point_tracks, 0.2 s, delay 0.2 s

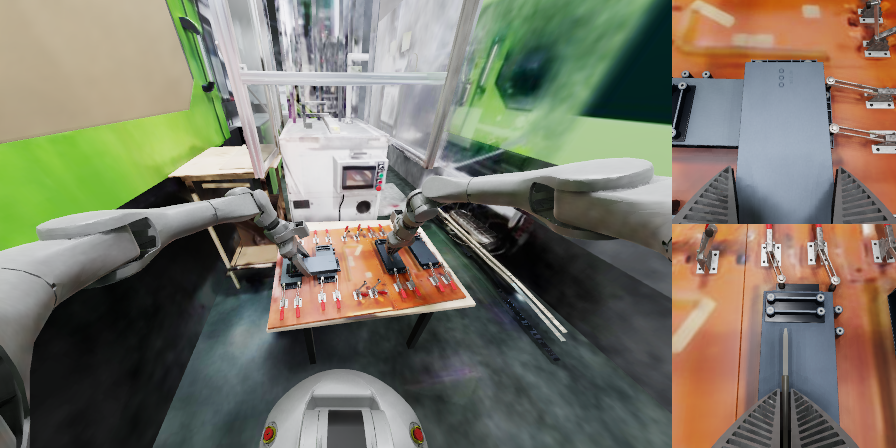R 244 130 850, -5 57 82, 99 -8 12, 5. L -117 173 784, 41 71 58, 15 57 -81, 88. Base. Camera 659, 0 -81 -58
0: (398.6, 239.4, 0.752)
1: (387.3, 253.0, 0.849)
2: (392.6, 252.4, 0.852)
10: (292.2, 247.2, 0.715)
11: (308.3, 275.7, 0.740)
12: (307.6, 256.2, 0.828)
base: (0.000, 0.000, 0.000)

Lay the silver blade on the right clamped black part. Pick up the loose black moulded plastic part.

0: (400.9, 240.6, 0.756)
1: (390.0, 253.9, 0.854)
2: (394.2, 253.5, 0.856)
10: (300.8, 238.9, 0.697)
11: (316.4, 264.9, 0.736)
12: (316.2, 252.8, 0.791)
